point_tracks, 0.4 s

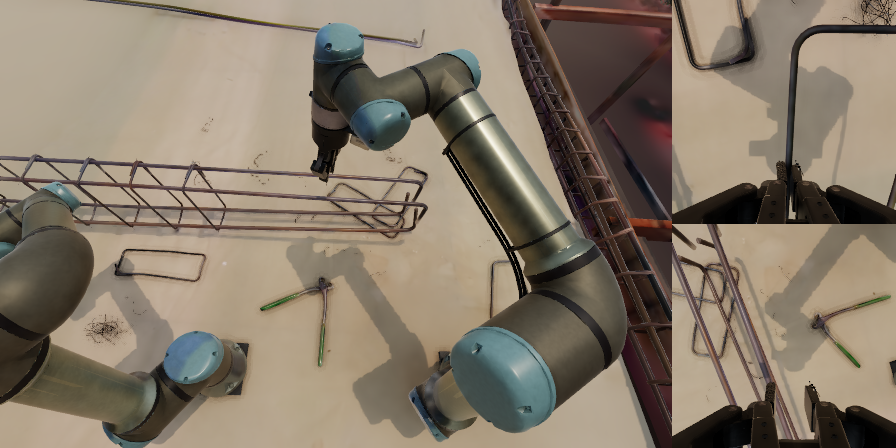R -22 -119 762, -9 49 87, -37 79 -48, 28. L -845 110 950, -14 49 86, -24 83 -51, 6. Camera 1030, 1 -50 -86
0: (330.3, 134.8, 0.657)
1: (330.3, 164.9, 0.773)
2: (322.3, 179.8, 0.750)
10: (12.1, 244.1, 0.846)
11: (38.4, 266.3, 0.943)
12: (44.7, 258.3, 0.956)

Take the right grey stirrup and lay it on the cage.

0: (330.4, 134.8, 0.658)
1: (330.4, 164.9, 0.773)
2: (322.3, 179.9, 0.750)
10: (26.2, 269.2, 0.929)
11: (50.2, 286.9, 1.026)
12: (53.2, 280.8, 1.036)
